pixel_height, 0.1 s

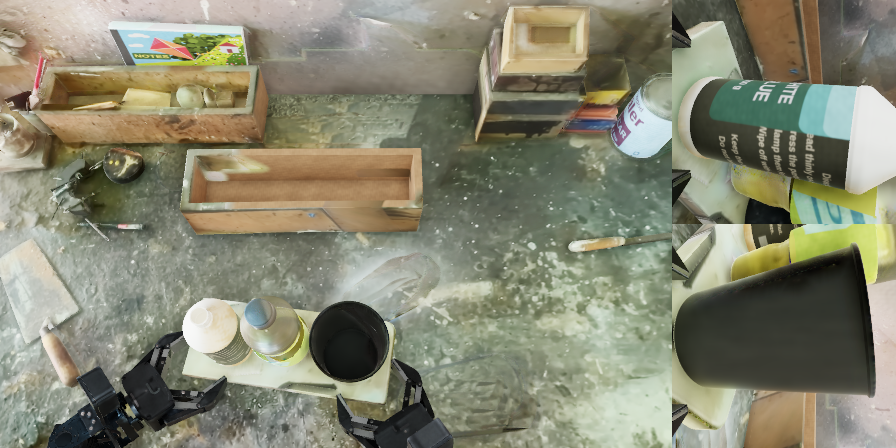R 11 819 102, -53 24 81, 85 10 52, 88. L -222 817 135, 75 24 62, 65 -11 -75, 86. Camera 891, -4 92 39, 100 4 0

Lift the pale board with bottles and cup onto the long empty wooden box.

R359381083501497503490 L216358085501504497490
